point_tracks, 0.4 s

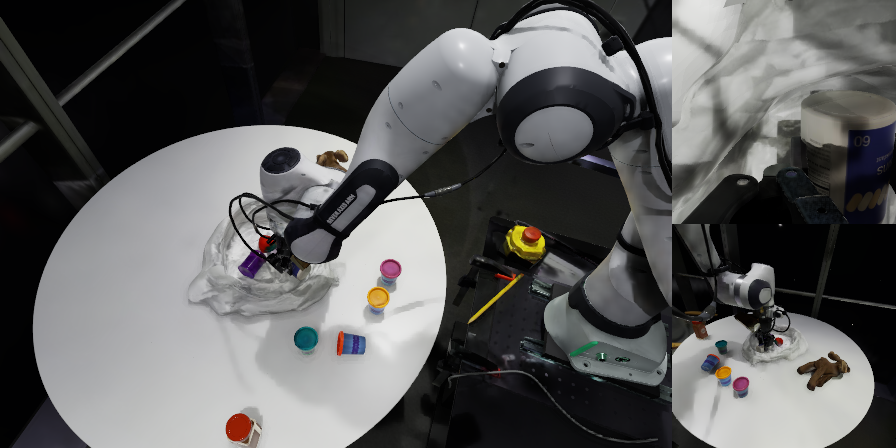R -96 97 957, 0 61 79, -69 58 -44, 46. Camera 860, 0 -60 -80
0: (291.7, 235.0, 0.861)
1: (306.0, 255.8, 0.971)
2: (286.1, 272.8, 0.942)

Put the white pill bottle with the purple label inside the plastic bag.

0: (290.8, 234.8, 0.855)
1: (299.3, 260.6, 0.956)
2: (291.4, 267.3, 0.945)
